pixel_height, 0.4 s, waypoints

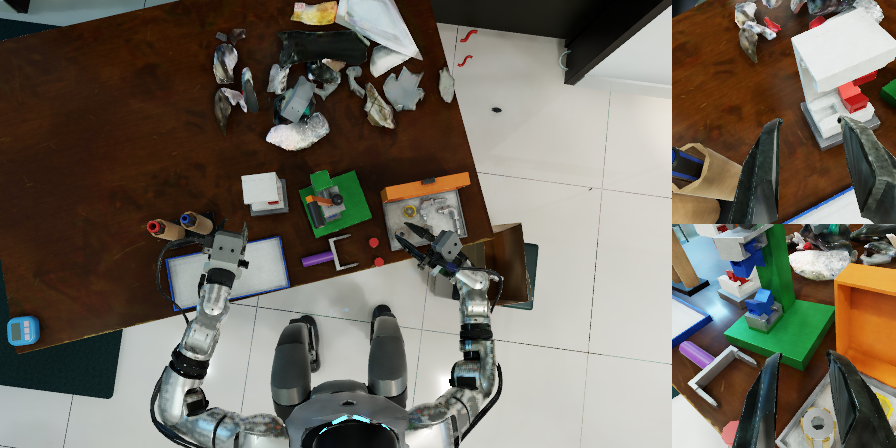R 142 1083 96, -78 13 61, 63 18 76, 26. L -200 1026 103, 12 40 91, 96 18 -21, 33. Camera 1189, 0 99 10, 100 0 0

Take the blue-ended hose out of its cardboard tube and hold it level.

R404232106500500500499 L183243185499469477501
